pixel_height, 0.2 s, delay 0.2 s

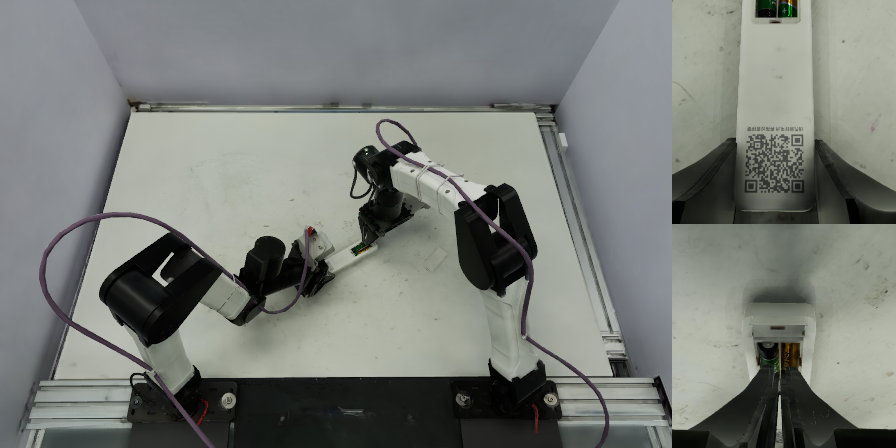R 71 901 494, 1 100 -1, 52 -1 -85, 0. L -27 927 433, 77 41 49, 54 -1 -84, 36. Camera 945, 0 86 51, 100 1 0

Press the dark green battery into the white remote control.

R368243022500499501500 L326268019500500500464
